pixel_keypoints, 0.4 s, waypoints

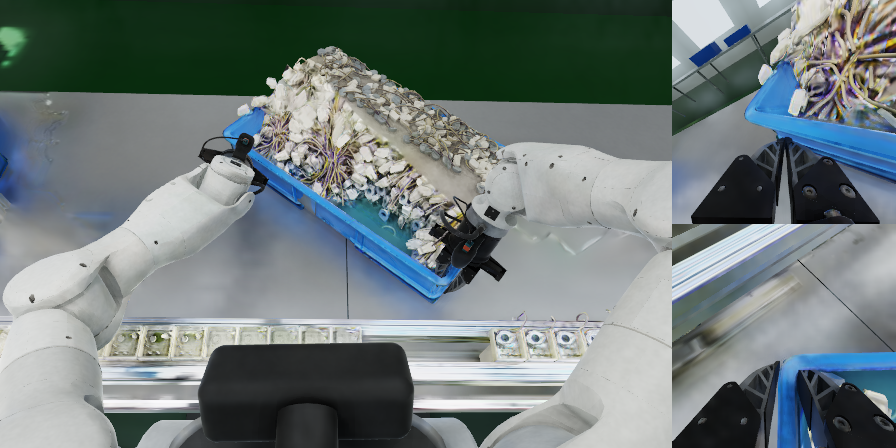R 209 112 862, -31 75 59, -77 -56 30, 15. L -223 -148 1025, -8 -36 93, 88 41 24, 0. Camera 850, 3 -55 -84

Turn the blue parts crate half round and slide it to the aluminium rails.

R640526501618602501604588499 L402415496414398496406392496
